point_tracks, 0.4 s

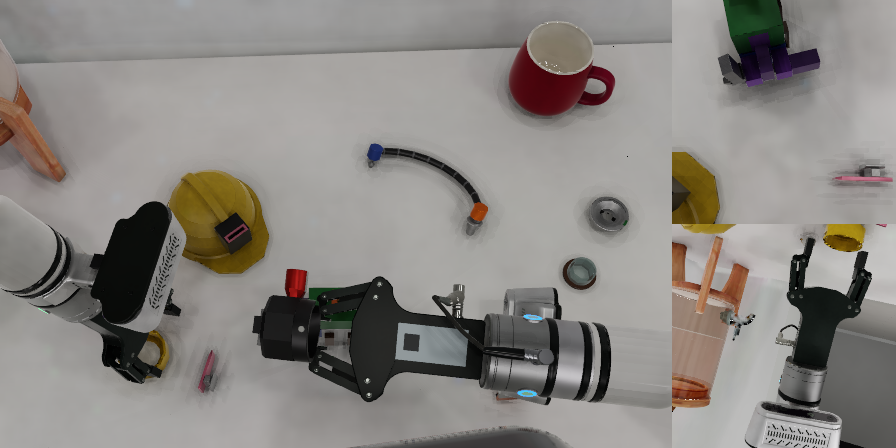R -27 80 553, -99 -10 5, -11 98 -17, 18. L -182 116 751, 24 42 87, -22 90 -37, 59. Camera 775, 0 -43 -90
0: (460.2, 348.5, 0.547)
1: (302.7, 305.8, 0.556)
2: (296.9, 356.6, 0.550)
10: (95.4, 299.2, 0.646)
11: (145.5, 376.0, 0.737)
12: (169.4, 301.7, 0.766)

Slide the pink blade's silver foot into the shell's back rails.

0: (460.2, 348.3, 0.547)
1: (301.7, 314.7, 0.555)
2: (297.9, 347.5, 0.551)
10: (98.6, 307.6, 0.644)
11: (148.1, 388.5, 0.730)
12: (173.8, 314.0, 0.762)
